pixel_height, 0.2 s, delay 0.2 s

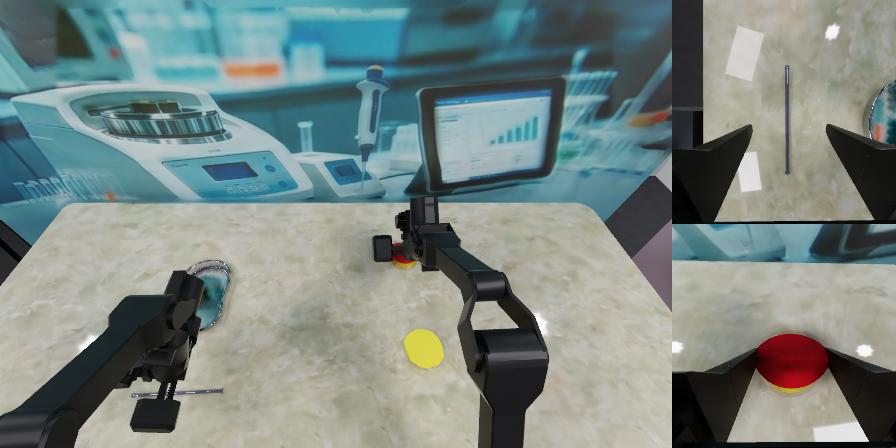R 176 663 554, -4 77 64, 100 1 6, 75. L -296 645 220, -29 96 -2, -5 1 100, 86. Camera 701, 0 72 69, 100 0 0

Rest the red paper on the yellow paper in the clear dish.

R404249034500500500497 L172383057500500500501
